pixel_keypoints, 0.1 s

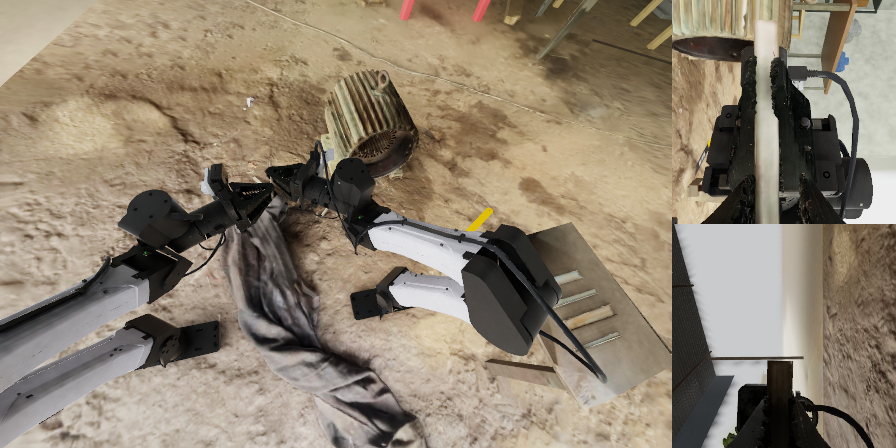R -138 -111 497, -92 -37 10, -8 46 88, 10. L -137 -67 468, 80 -49 33, 10 -44 -89, 22. Camera 651, 10 -43 -90

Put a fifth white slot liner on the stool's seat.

R490454502439421515441431497 L374497502429443498433464510
